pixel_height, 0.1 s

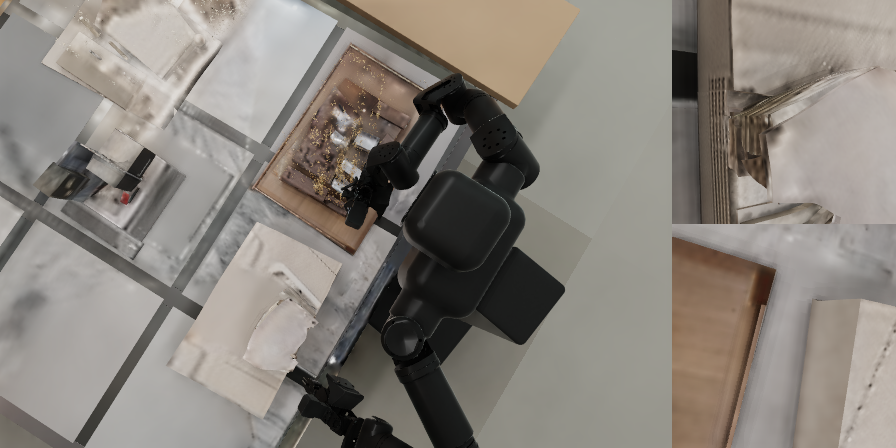R 58 1272 162, -24 89 -39, -93 -10 36, 0. L -78 1265 -360, -56 76 32, 50 0 87, 0. Camera 1386, 1 99 10, 100 -1 0

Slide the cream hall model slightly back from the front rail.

R349222106498499501500 L308382121500500500500
